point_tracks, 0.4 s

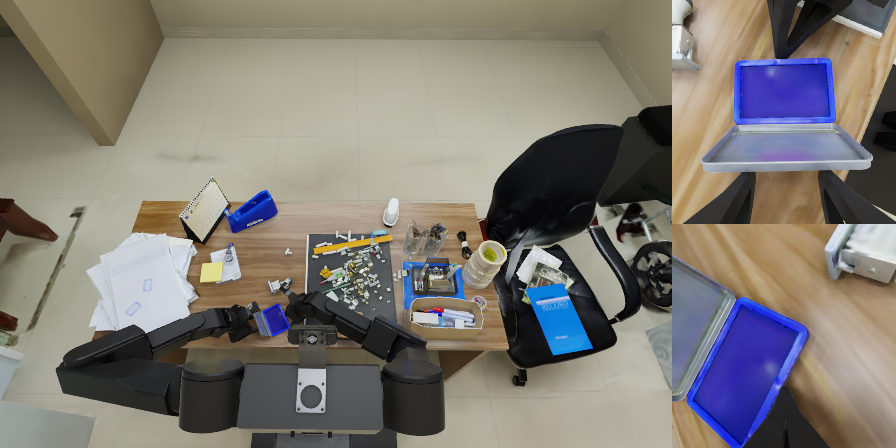R -171 315 1291, -61 36 70, 52 -48 70, 0. L -276 333 1224, 49 26 83, 44 75 -49, 43. Camera 1263, 0 -54 -84
0: (306.4, 306.7, 1.207)
1: (285.5, 315.6, 1.284)
2: (289.0, 311.9, 1.298)
10: (226.5, 322.9, 1.124)
11: (256.2, 332.7, 1.209)
12: (250.0, 315.9, 1.240)

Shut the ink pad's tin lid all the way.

0: (306.2, 307.0, 1.208)
1: (285.5, 316.3, 1.284)
2: (289.0, 312.5, 1.299)
10: (231.3, 320.2, 1.127)
11: (260.5, 330.2, 1.211)
12: (254.3, 313.6, 1.242)
